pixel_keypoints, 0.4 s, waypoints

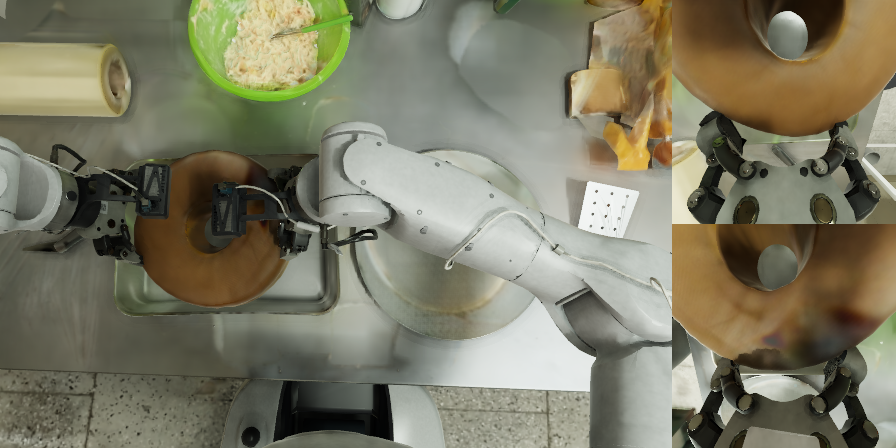R -86 -8 727, -44 18 88, -3 -98 19, 120. L -278 -2 726, 44 16 88, 2 98 -19, 120. Camera 822, 0 -18 -98

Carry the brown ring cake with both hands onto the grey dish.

R509462491473559492472420492 L280476493346568493349428493
